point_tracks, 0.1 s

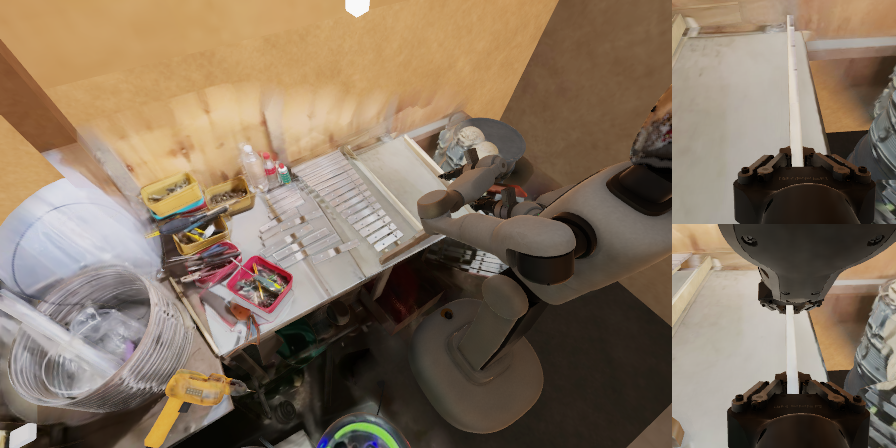R 553 -108 1321, -35 -28 90, 90 -35 24, 13. L 482 -222 1418, -28 -7 96, 90 -35 24, 13. Camera 1079, -1 -58 -81
0: (487.0, 205.0, 1.213)
1: (461.8, 200.1, 1.317)
2: (468.0, 197.5, 1.325)
10: (458.0, 173.4, 1.303)
11: (443.8, 174.7, 1.422)
12: (437.8, 176.9, 1.414)

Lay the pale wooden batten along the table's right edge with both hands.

0: (486.8, 206.7, 1.221)
1: (463.0, 201.3, 1.326)
2: (466.7, 199.8, 1.331)
10: (458.1, 175.0, 1.311)
11: (442.8, 176.5, 1.429)
12: (439.3, 177.9, 1.424)
